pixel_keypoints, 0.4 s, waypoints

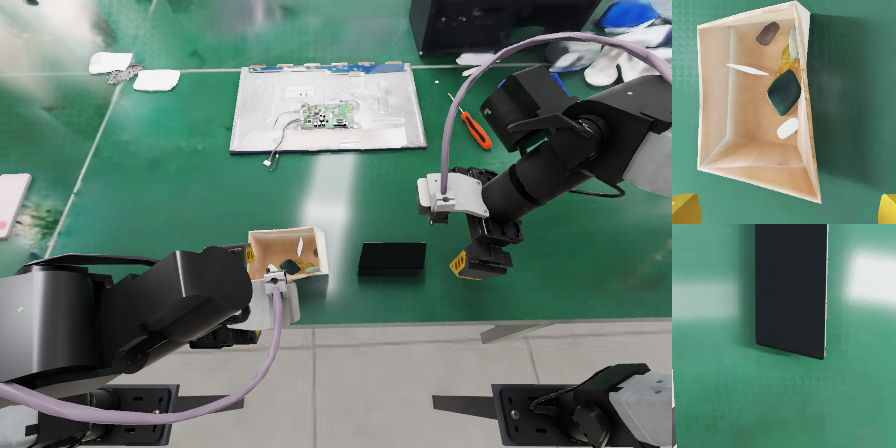R 171 13 479, -36 44 82, 0 -88 47, 94. L -117 85 446, 30 -5 95, 12 99 1, 65. Camera 563, -1 -46 -89

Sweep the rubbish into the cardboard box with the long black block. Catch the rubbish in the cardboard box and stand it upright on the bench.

R682449506623569504609462508 L340629436419637449408534448
